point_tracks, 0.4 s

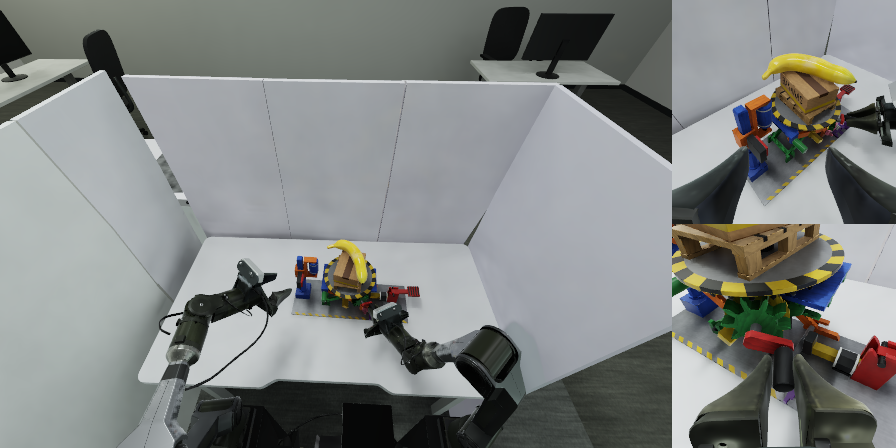R 124 282 891, -39 -29 87, 90 -32 30, 16. L -151 164 734, 63 -12 77, 70 52 -49, 61. Camera 944, 0 -68 -73
0: (394.9, 333.5, 0.786)
1: (369.0, 312.2, 0.885)
2: (378.3, 307.7, 0.896)
10: (240.3, 299.3, 0.641)
11: (289.4, 294.2, 0.714)
12: (271.3, 275.3, 0.754)

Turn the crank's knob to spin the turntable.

0: (393.3, 336.7, 0.792)
1: (368.3, 314.8, 0.892)
2: (376.5, 310.9, 0.901)
10: (240.3, 299.4, 0.641)
11: (289.4, 294.3, 0.714)
12: (271.2, 275.2, 0.754)
